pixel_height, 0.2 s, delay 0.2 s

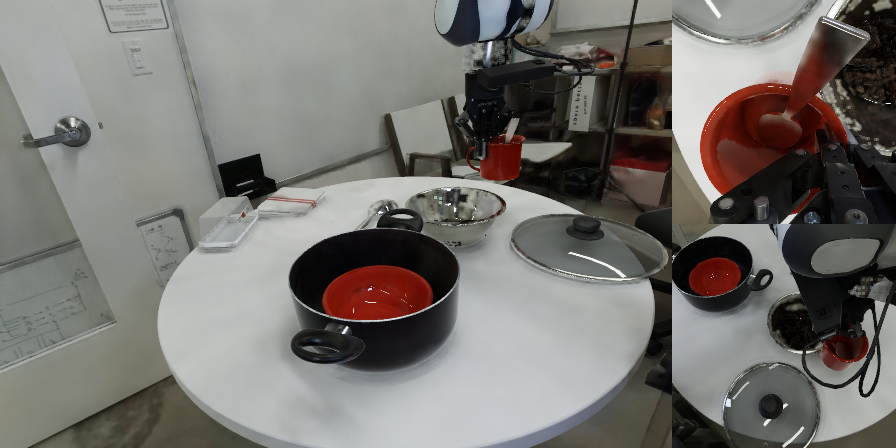R 285 241 794, 1 100 -2, -97 1 -22, 5. Camera 400, -5 42 91, 99 12 0

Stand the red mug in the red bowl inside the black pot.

R453155194503503498495
